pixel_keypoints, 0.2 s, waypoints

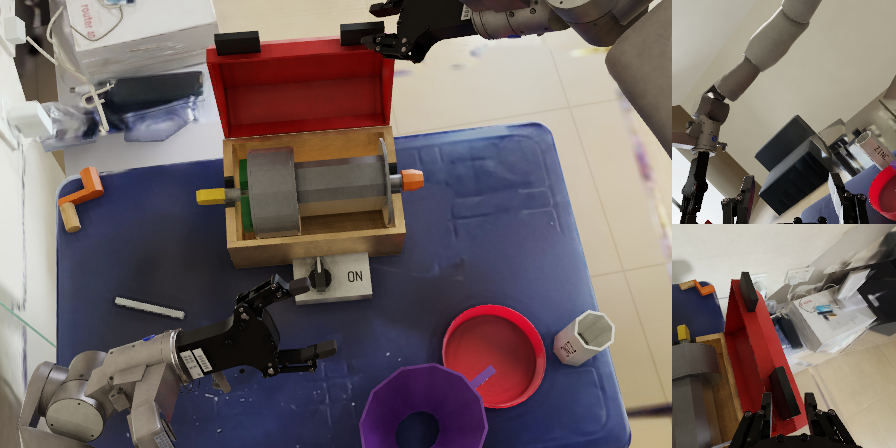R 47 -221 862, -72 -5 70, 24 -96 17, 31. L -24 95 773, 94 -30 -17, 34 85 40, 69. Camera 988, 0 -36 -93

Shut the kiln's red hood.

R623186507532238508541182508 L368689499492695500460583498
